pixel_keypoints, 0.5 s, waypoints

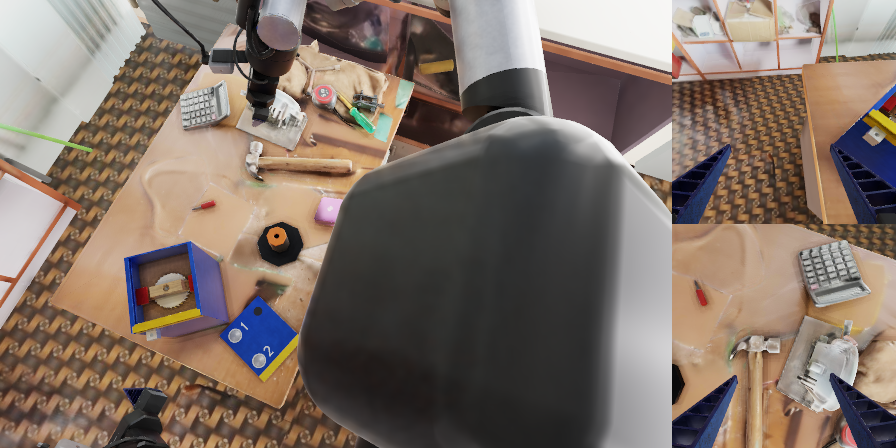R -178 -265 847, -41 28 87, 2 -95 32, 95. L -358 314 594, -74 -14 66, 42 -86 29, 103. Camera 889, 0 -32 -95

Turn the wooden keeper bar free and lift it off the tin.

R418294441407374450403329436
